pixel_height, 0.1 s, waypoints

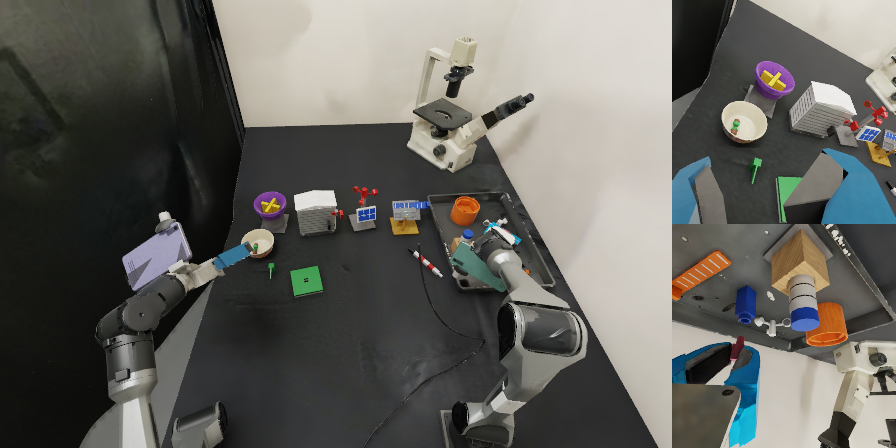R 498 736 595, 54 62 57, -69 -6 72, 15. L -262 589 444, 16 47 87, 88 -46 8, 126. Camera 858, -1 75 66, 100 1 0

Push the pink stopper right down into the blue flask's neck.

R503237099497494496485 L227246268500500500501
